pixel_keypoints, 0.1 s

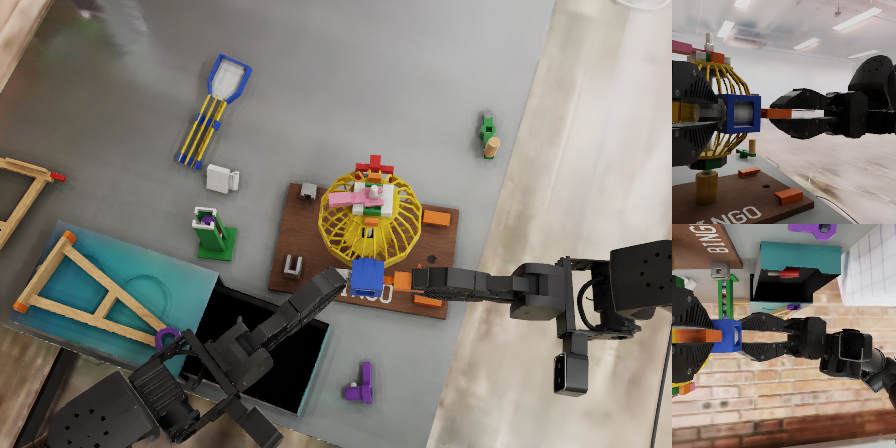R 109 74 900, -100 -9 1, 2 -34 -94, 12. L -5 74 897, 75 -61 26, -2 37 93, 18. Camera 1013, 0 -33 -94

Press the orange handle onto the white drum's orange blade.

R675600500581589494583583506 L423678500496590491496584509
